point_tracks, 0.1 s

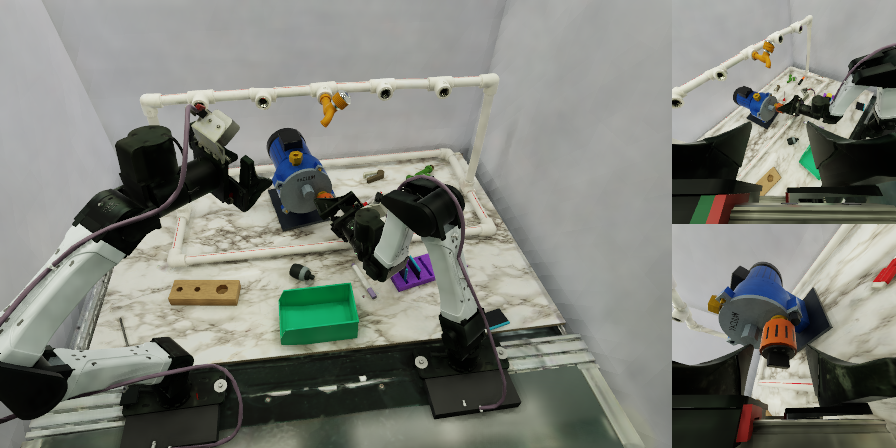R -17 -37 1139, -35 -66 67, 47 50 73, 81. L -158 -101 767, 63 -47 61, 76 55 -36, 86. Camera 886, 0 -72 -70
0: (345.9, 240.9, 1.059)
1: (320.4, 200.2, 1.102)
2: (338.4, 219.8, 1.176)
10: (192.5, 197.1, 0.693)
11: (268.9, 183.3, 0.748)
12: (228.6, 153.9, 0.786)

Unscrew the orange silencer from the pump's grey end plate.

0: (345.9, 241.0, 1.059)
1: (320.4, 200.3, 1.103)
2: (338.3, 219.9, 1.176)
10: (192.4, 197.1, 0.693)
11: (268.9, 183.3, 0.748)
12: (228.6, 153.9, 0.786)
